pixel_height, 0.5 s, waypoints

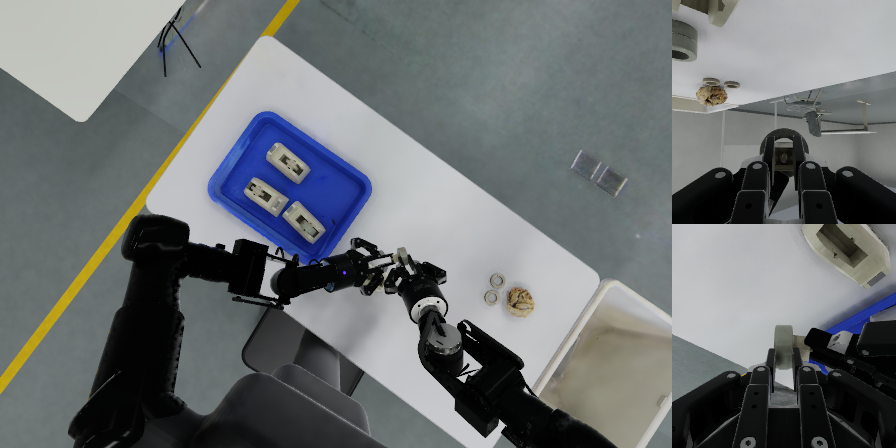R 158 827 -57, -10 86 49, -98 0 -19, 18. L 123 854 -54, 86 48 17, -20 0 98, 17. Camera 1003, 0 100 3, 100 0 0

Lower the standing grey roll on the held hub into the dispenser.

R405262176499500500482 L393259144504500477494
